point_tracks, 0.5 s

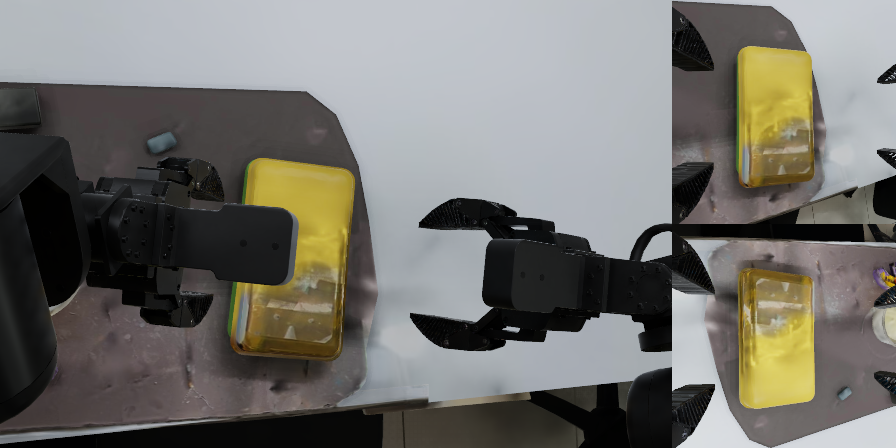R 84 44 781, -67 -2 74, 10 -99 6, 79. L -115 19 726, 20 8 98, -10 99 -7, 80. Camera 858, 27 -3 -96
0: (534.2, 280.5, 0.692)
1: (420.5, 324.4, 0.778)
2: (430.2, 218.7, 0.784)
10: (146.0, 236.6, 0.609)
11: (197.8, 303.5, 0.723)
12: (210.2, 189.4, 0.730)

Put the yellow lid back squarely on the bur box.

done
